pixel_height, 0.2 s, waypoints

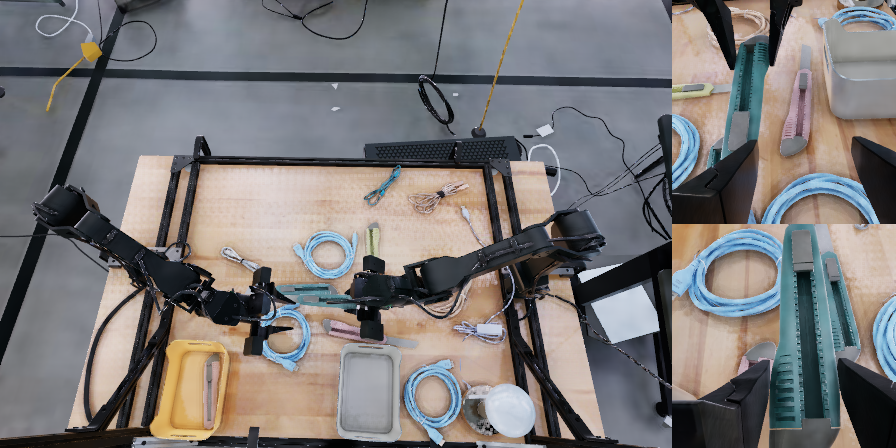R 33 923 222, -68 73 4, 5 -1 100, 35. L -99 888 184, 85 53 -3, -4 1 -100, 47. Camera 1033, 0 91 41, 100 0 0

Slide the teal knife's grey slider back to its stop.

R350307112500500500465 L289315141501500501501
